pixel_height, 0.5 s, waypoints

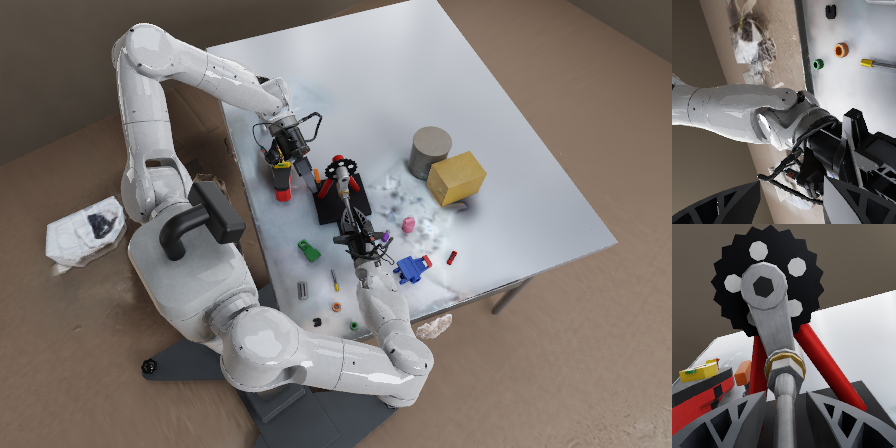R 41 1091 672, -25 -1 97, 94 24 24, 23. L -60 933 654, 43 50 -76, -3 84 53, 42. Camera 1199, 0 86 51, 100 0 0

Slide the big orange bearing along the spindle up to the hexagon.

R360243107500500500501 L314188266500500500501
